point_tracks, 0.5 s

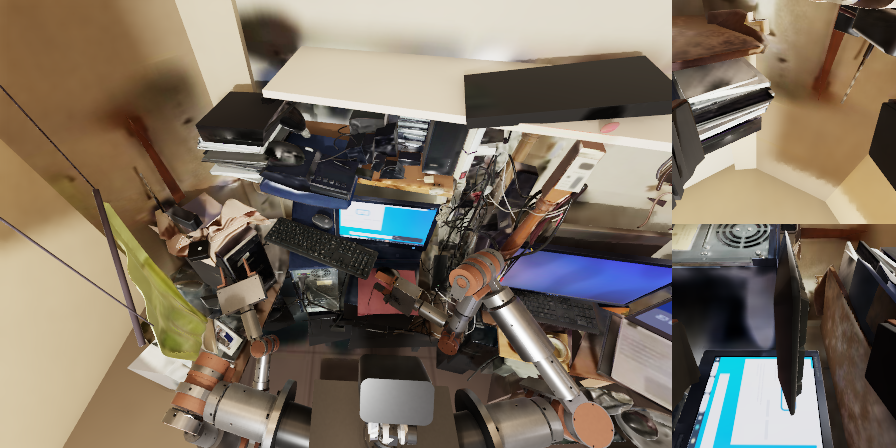R 154 206 1022, -80 -45 40, -2 -64 -77, 72. L -355 150 993, -39 -87 30, -92 36 -13, 72. Camera 1183, -2 -64 -77
0: (409.1, 299.9, 0.975)
1: (377.7, 287.4, 1.057)
2: (380.1, 275.0, 0.987)
10: (244.2, 299.7, 0.957)
11: (221.3, 272.1, 0.987)
12: (246.8, 261.9, 0.999)

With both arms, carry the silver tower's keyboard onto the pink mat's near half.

0: (409.1, 299.9, 0.975)
1: (377.7, 287.4, 1.058)
2: (380.1, 274.9, 0.987)
10: (244.6, 300.0, 0.957)
11: (222.2, 271.8, 0.986)
12: (247.9, 262.3, 1.001)
